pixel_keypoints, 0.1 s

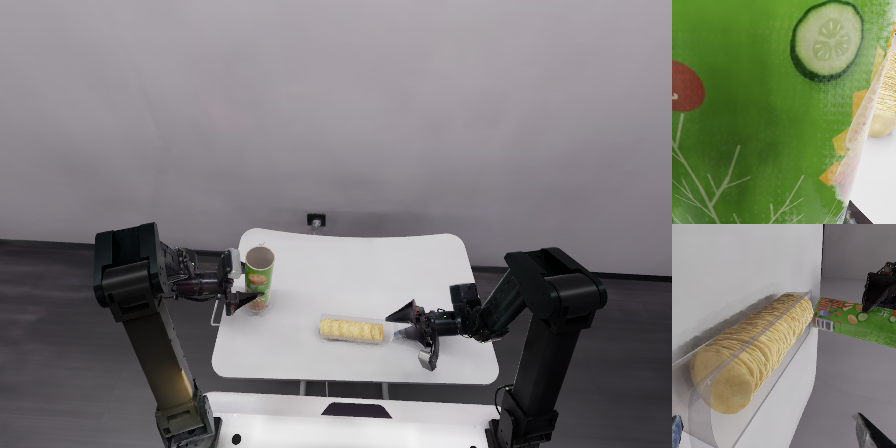R 146 254 854, -93 16 32, -35 -63 -70, 86. L -201 148 880, 90 3 44, 26 75 -60, 69. Camera 886, 2 -64 -77

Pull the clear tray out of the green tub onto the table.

R608647500563666503553637497 L374597521424596520421573492
